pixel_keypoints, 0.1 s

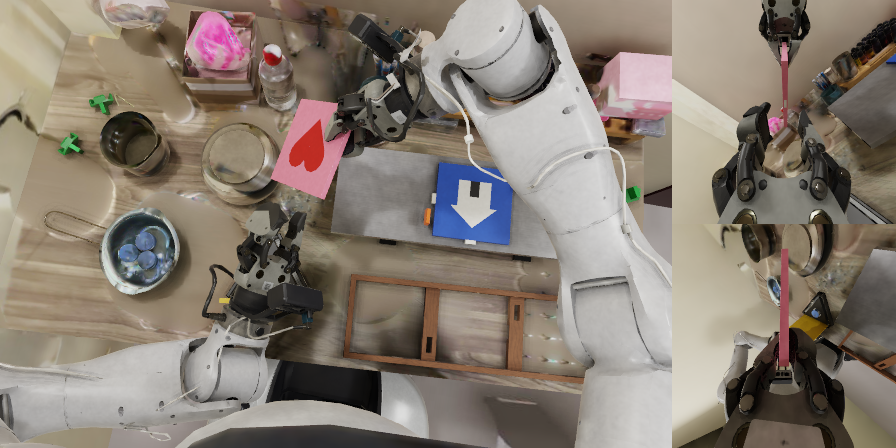R -6 -120 648, -72 24 65, 69 25 67, 9. L -70 -13 675, 36 -93 -2, 69 25 68, 36. Camera 913, 0 -17 -99

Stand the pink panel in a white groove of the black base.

R567316500490366504501373495 L426585501469476498441461503
